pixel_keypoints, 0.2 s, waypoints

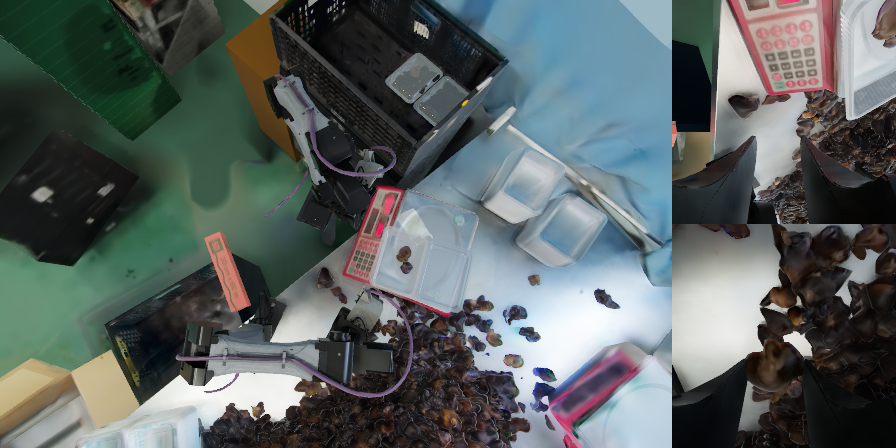R 25 281 852, 17 -5 98, 87 47 -12, 40. L 40 -5 888, 34 45 83, 75 41 -53, 32. Camera 1058, 0 -23 -97

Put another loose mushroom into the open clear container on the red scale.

R517671485513636487532653489 L500462499522502501509492497
